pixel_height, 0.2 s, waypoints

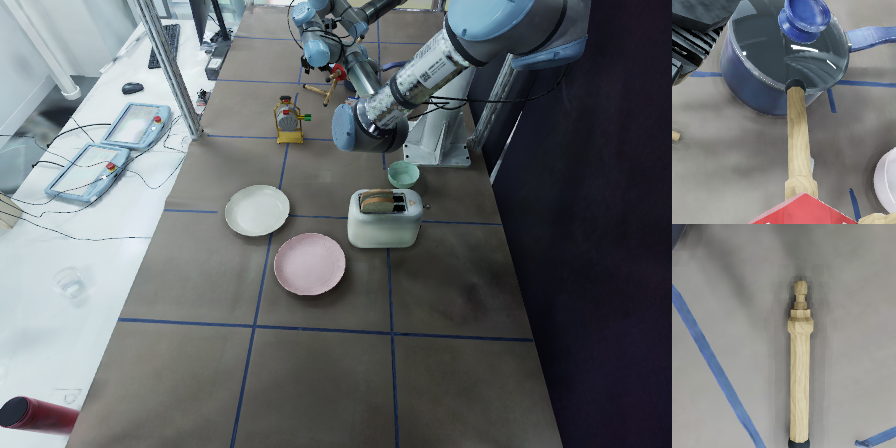R -111 898 1477, -16 98 9, -49 0 -87, 40. L 23 792 1290, 41 84 35, 91 -36 -19, 65. Camera 1008, 1 82 57, 100 -1 0

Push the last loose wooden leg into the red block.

R310070102500500500501 L340071215500500500460
